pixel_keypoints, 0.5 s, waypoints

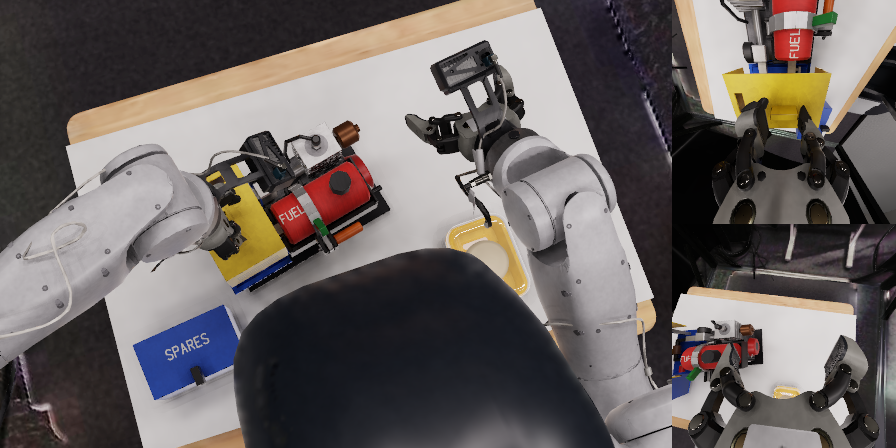R 145 -163 1068, -38 -57 73, 89 -44 12, 121. L -138 2 1070, 18 9 98, 52 84 -17, 38. Camera 1270, 0 -20 -98

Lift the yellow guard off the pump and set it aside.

L266418449312438460299424453
